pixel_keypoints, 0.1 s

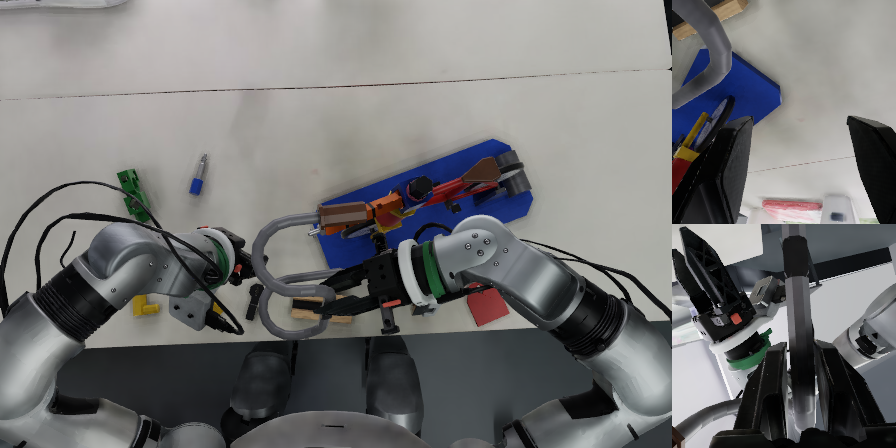R -13 81 592, -89 31 34, 16 91 -39, 12. L -117 35 717, 25 -4 97, -86 -46 21, 50. Camera 862, -1 -15 -99

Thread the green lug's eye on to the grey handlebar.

R594567500486601497489628504 L354530518374498515424529515
